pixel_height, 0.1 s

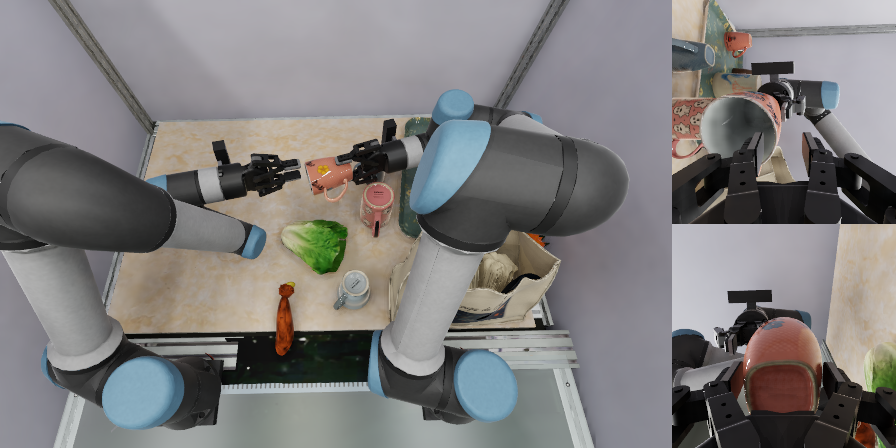R 6 689 481, -96 3 -27, 4 100 -1, 66. L -104 641 447, 96 9 28, 10 -100 1, 34. Camera 909, -1 90 44, 100 1 0

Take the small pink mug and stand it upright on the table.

R342169225501498504460 L294170266499499497501
